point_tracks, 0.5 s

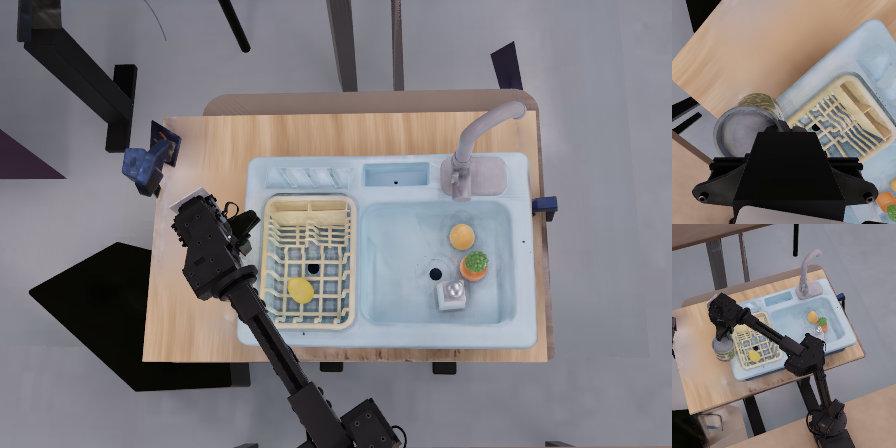R -126 35 811, 9 24 97, 69 -71 11, 11. Camera 959, -9 -24 -97
0: (206.8, 230.4, 0.695)
1: (225.7, 261.3, 0.809)
2: (243.1, 243.5, 0.813)

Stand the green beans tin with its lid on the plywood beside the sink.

0: (148.1, 240.8, 0.721)
1: (180.2, 268.7, 0.835)
2: (188.6, 255.3, 0.838)
